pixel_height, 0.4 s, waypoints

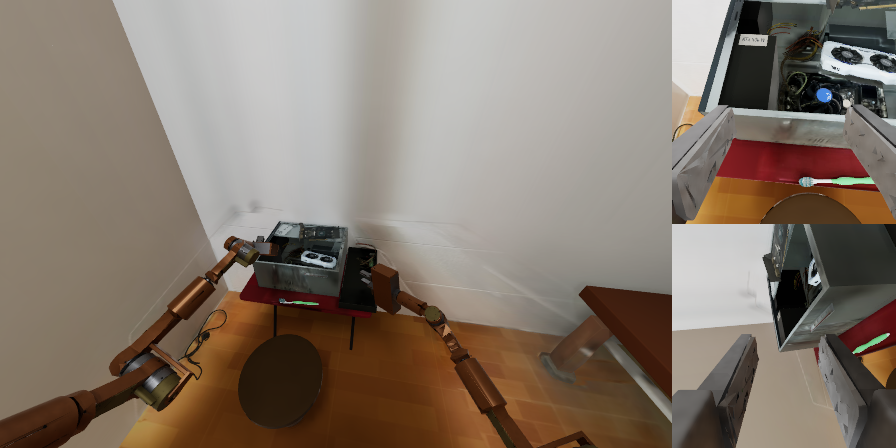R 107 646 603, -60 26 76, 16 96 -20, 27. L -301 630 736, 6 71 70, 100 -1 -8, 48. Base. Head 0 34. Camera 933, 0 56 83, 100 0 0

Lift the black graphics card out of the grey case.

R364277287500500500498 L265251302500500500498 B517489504
